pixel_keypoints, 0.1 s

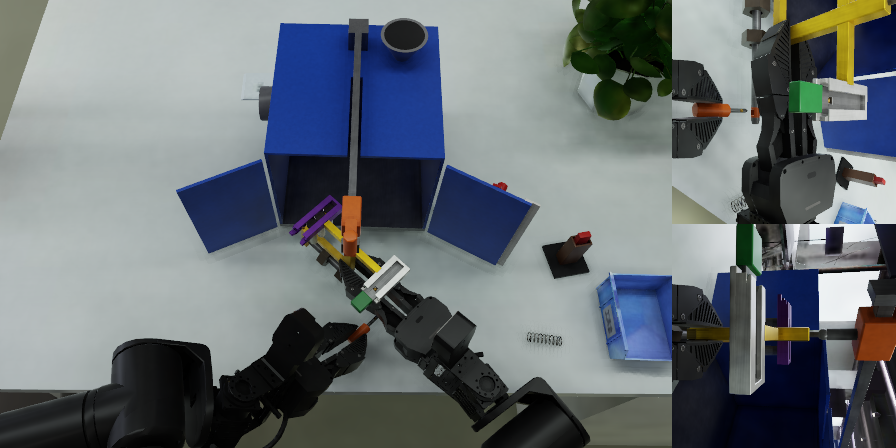R 21 62 837, -70 -60 39, 71 -63 31, 12. L 25 170 828, 54 -17 83, 70 64 -32, 14. Camera 871, -1 -46 -89

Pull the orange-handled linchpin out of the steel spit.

R573641500509568502518555498 L469721498521681501511667496
